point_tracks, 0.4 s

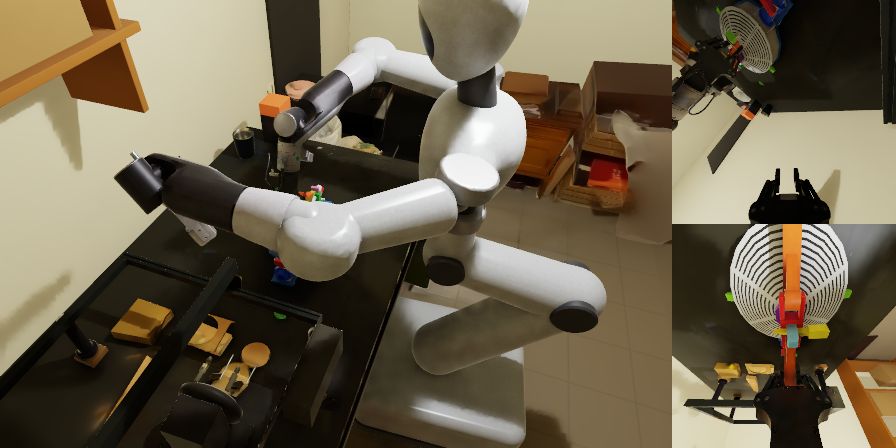R -130 -18 1169, -7 90 43, 96 18 -20, 19. L -371 -120 994, -17 -21 96, -79 62 -1, 25. Camera 976, 0 -72 -69
0: (288.3, 174.4, 1.118)
1: (280.2, 216.0, 1.173)
2: (294.0, 218.5, 1.165)
10: (160.6, 176.3, 0.879)
11: (164.1, 177.0, 0.994)
12: (179.7, 164.9, 0.995)

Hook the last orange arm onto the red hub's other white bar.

0: (287.0, 181.6, 1.117)
1: (283.5, 221.9, 1.179)
2: (290.5, 223.1, 1.175)
10: (160.6, 176.4, 0.879)
11: (163.9, 177.3, 0.994)
12: (180.0, 164.8, 0.995)
